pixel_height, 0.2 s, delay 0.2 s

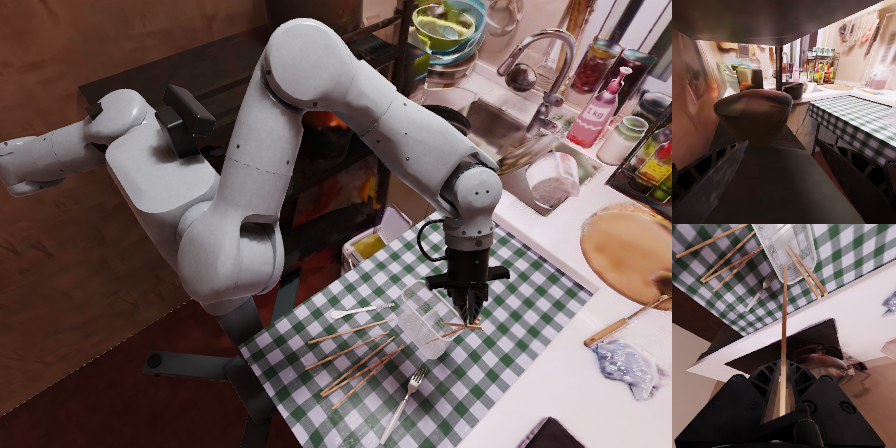R 238 632 270, 13 81 -56, 99 -6 14, 5. L -338 756 917, 92 26 29, 30 0 -96, 82. Camera 966, 0 79 61, 100 0 0

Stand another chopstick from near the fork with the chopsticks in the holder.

R468315320489491504495 L229142210500500500501
